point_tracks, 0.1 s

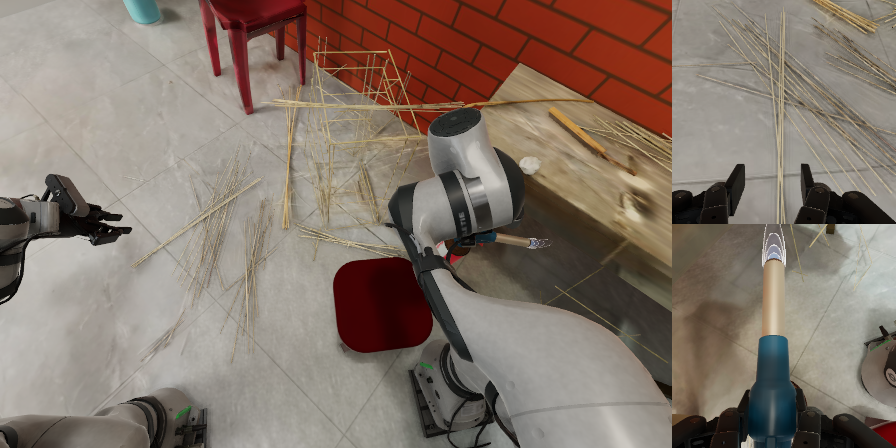R 317 24 663, 43 49 76, -19 87 -45, 38. L -587 1 764, 33 4 94, 69 67 -27, 51. Camera 919, 8 -45 -89
0: (465.3, 207.2, 0.571)
1: (468.8, 223.6, 0.676)
2: (469.5, 245.1, 0.650)
10: (68.1, 222.0, 0.651)
11: (128.5, 233.0, 0.754)
12: (116.0, 215.7, 0.773)

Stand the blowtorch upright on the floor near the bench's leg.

0: (457.2, 215.6, 0.628)
1: (461.5, 235.8, 0.724)
2: (461.5, 242.9, 0.715)
10: (68.2, 222.0, 0.651)
11: (128.4, 232.9, 0.754)
12: (116.1, 215.7, 0.773)
